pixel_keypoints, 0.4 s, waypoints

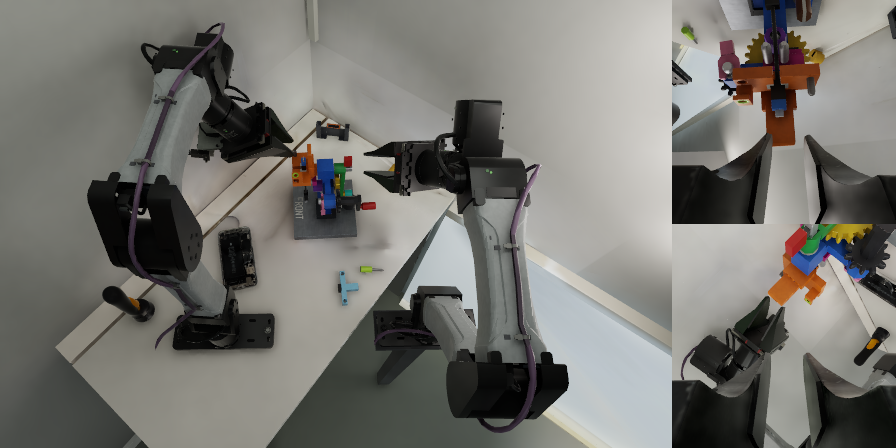R 64 -104 685, -57 -22 79, -1 97 25, 26. L -97 -146 760, 44 33 83, -6 -92 39, 26. Camera 837, 1 -47 -88

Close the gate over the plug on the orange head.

R590421500 L407341490446377493446412490
